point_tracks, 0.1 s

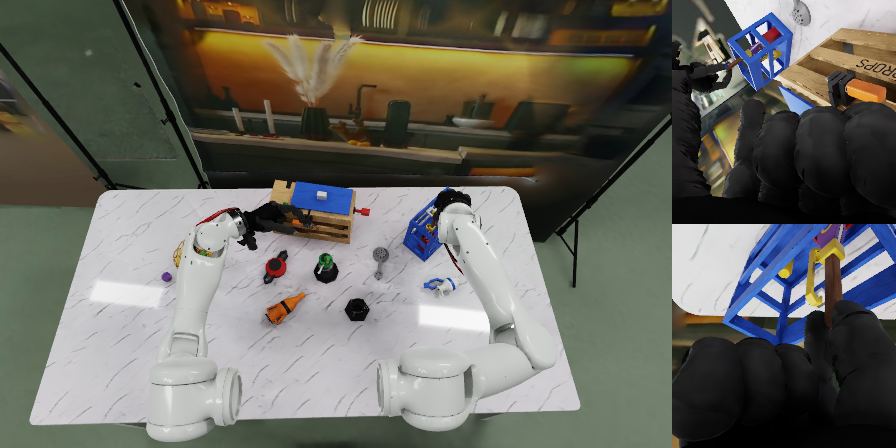R 310 -30 1272, -49 24 84, -63 57 -53, 8, tips 7 -137 187, 9 -166 189, 10 -130 121, 20 -128 110, 29 -125 98. L -114 11 1196, 86 50 -3, 35 -55 76, 43, tips -51 129 184, -46 192 185, -16 137 116, -2 136 108, 9 134 100. Camera 1298, 0 -50 -87
0: (465.5, 203.4, 1.171)
1: (438.5, 211.8, 1.279)
2: (433.9, 216.9, 1.264)
3: (0.007, -0.137, 0.187)
4: (0.009, -0.166, 0.189)
5: (0.010, -0.130, 0.121)
6: (0.020, -0.128, 0.110)
7: (0.029, -0.125, 0.098)
10: (261.3, 207.0, 1.199)
11: (301.2, 221.9, 1.219)
12: (292.1, 234.0, 1.172)
13: (-0.051, 0.129, 0.184)
14: (-0.046, 0.192, 0.185)
15: (-0.016, 0.137, 0.116)
16: (-0.002, 0.136, 0.108)
17: (0.009, 0.134, 0.100)

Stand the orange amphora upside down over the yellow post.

0: (464.7, 205.1, 1.179)
1: (437.3, 213.9, 1.285)
2: (434.0, 217.5, 1.274)
4: (0.008, -0.167, 0.189)
10: (261.3, 207.1, 1.199)
11: (301.4, 221.6, 1.221)
12: (291.9, 234.4, 1.171)
13: (-0.050, 0.130, 0.184)
14: (-0.046, 0.191, 0.185)
